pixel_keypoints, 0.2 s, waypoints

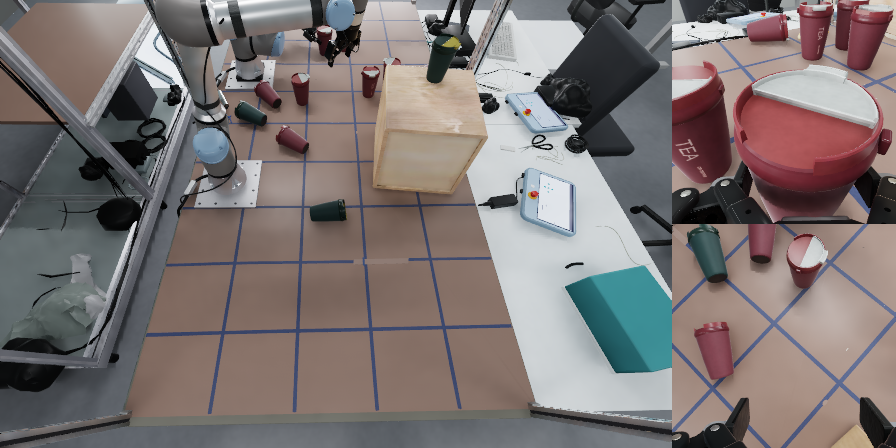R 9 -614 1075, -22 28 93, 72 -60 35, 89. L -64 -1033 1599, 79 58 18, -47 77 -43, 79. Camera 993, 1 -48 -87

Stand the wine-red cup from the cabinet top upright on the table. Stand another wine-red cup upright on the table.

R511215500492266500512249500 L471208508486235513491227503
